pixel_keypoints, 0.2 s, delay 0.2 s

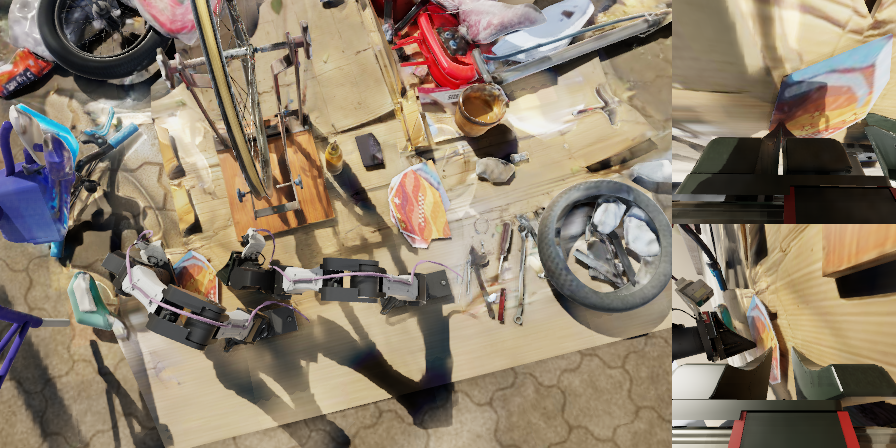R -327 143 1220, -76 -25 60, 60 9 80, 30. L -459 198 1206, 1 19 98, 92 -39 6, 0. Camera 1258, 0 -18 -98

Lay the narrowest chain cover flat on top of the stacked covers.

R416595510382574507398574512 L325600503345600502339604502
